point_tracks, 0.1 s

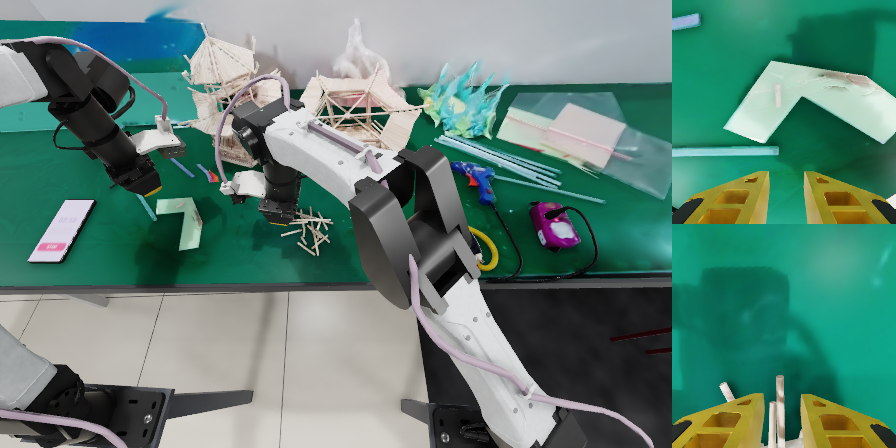R -117 -24 588, -17 48 86, 7 -87 50, 17. L -373 -79 554, 3 49 87, 65 65 -39, 17. Camera 528, -3 -50 -86
0: (281.0, 177.9, 0.484)
1: (279.5, 220.4, 0.578)
2: (282.5, 205.6, 0.597)
10: (106.1, 139.5, 0.450)
11: (154.5, 190.4, 0.547)
12: (147.3, 179.5, 0.562)

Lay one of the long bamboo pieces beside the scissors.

0: (281.9, 179.4, 0.486)
1: (280.0, 221.0, 0.581)
2: (283.0, 206.4, 0.599)
10: (106.0, 139.5, 0.450)
11: (154.5, 190.6, 0.547)
12: (147.2, 179.5, 0.562)
